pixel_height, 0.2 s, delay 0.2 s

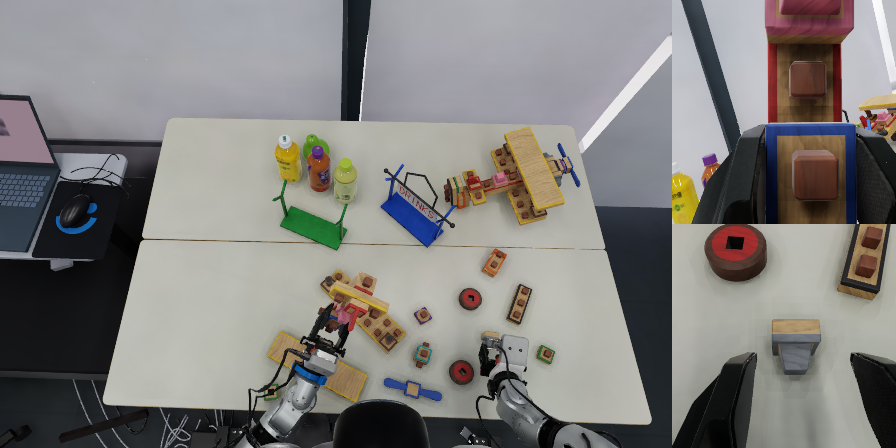R 335 990 189, 13 64 75, 98 0 -17, 49. L -6 819 222, 42 -38 82, 90 28 -33, 31. Camera 1048, -1 90 44, 100 2 0

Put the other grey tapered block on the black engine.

R494344047500500500501 L340312230500500500485
